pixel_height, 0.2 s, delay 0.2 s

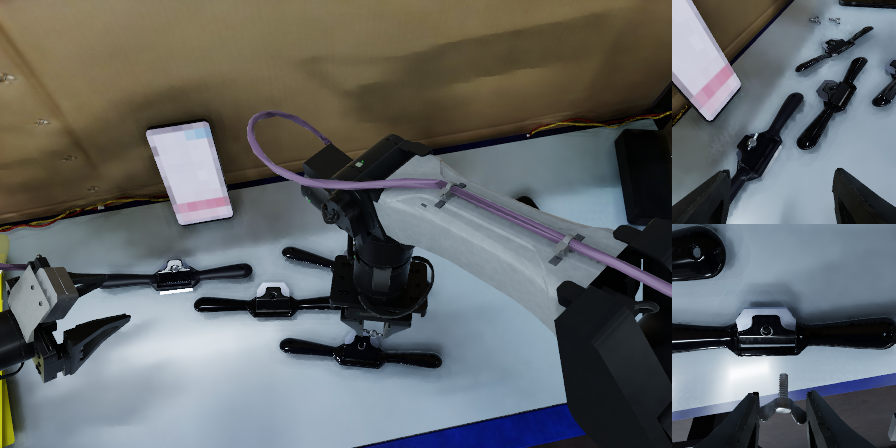R 45 659 167, -2 94 -33, 99 -1 -10, 24. L -264 628 189, 74 44 51, 57 -1 -82, 53. Camera 739, 0 91 42, 100 0 0

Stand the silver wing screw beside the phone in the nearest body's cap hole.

R366335057500500500495 L107301111500500500499
